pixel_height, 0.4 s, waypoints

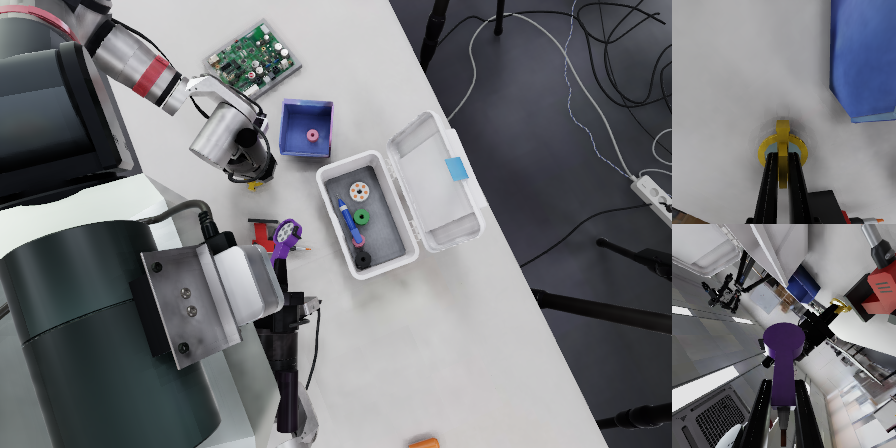R -116 733 36, -2 2 100, -75 66 -3, 20. L -191 884 257, 0 100 -1, 97 -1 -23, 8. Camera 918, 0 99 15, 100 0 0

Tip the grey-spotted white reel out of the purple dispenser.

R273266186500500500480 L254173032501500500517
